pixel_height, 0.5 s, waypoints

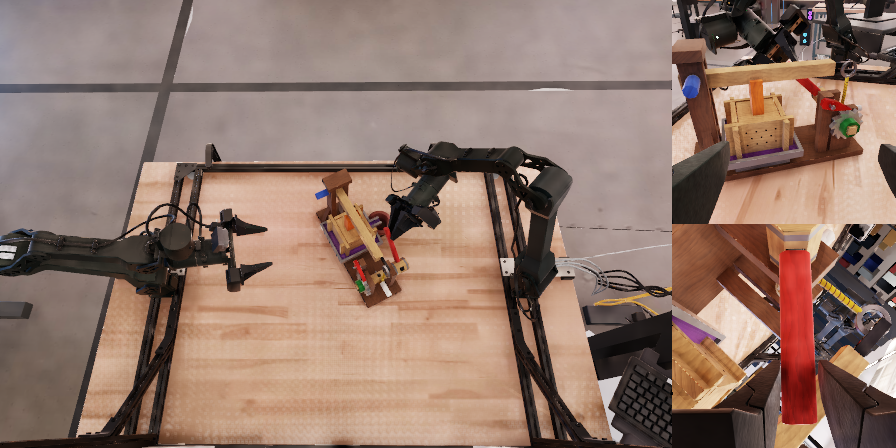R 126 905 399, -61 35 -71, 31 -73 -62, 18. L -170 843 342, 95 22 20, 21 1 -98, 78. Camera 1043, -1 90 43, 100 1 0

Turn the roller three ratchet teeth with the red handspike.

R396237148519502513498 L264246200500499499501
